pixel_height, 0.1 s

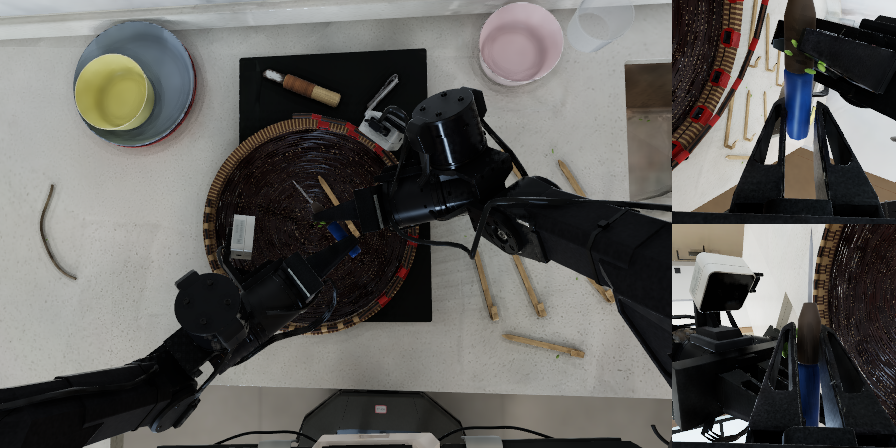R -62 539 39, -92 36 -15, 33 92 21, 13. L -42 537 2, 72 40 57, 30 -92 26, 14. Camera 706, -10 99 5, 100 10 0

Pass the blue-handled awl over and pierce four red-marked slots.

R328215167500500500487 L345247168500500500524
